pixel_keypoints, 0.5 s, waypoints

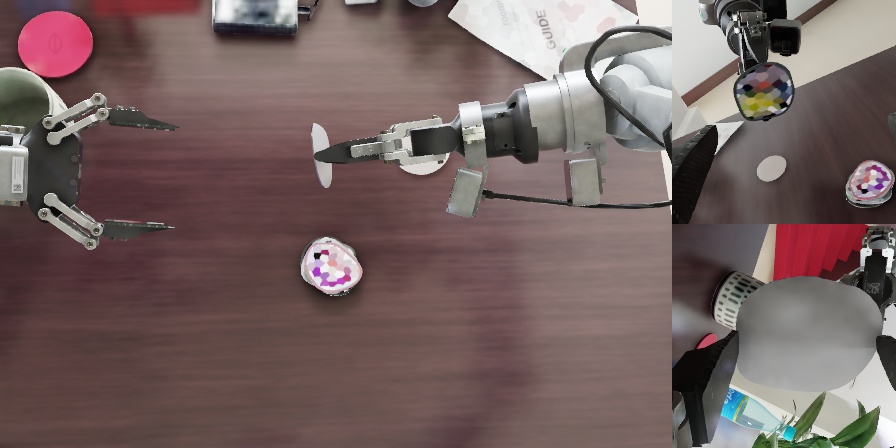R -6 -67 718, -98 12 16, -14 13 -98, 70. L -147 -42 675, 98 6 19, -8 99 7, 83. Camera 872, 8 -24 -97

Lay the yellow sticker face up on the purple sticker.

R581421505450420454455414461 L265421543397510501396331509
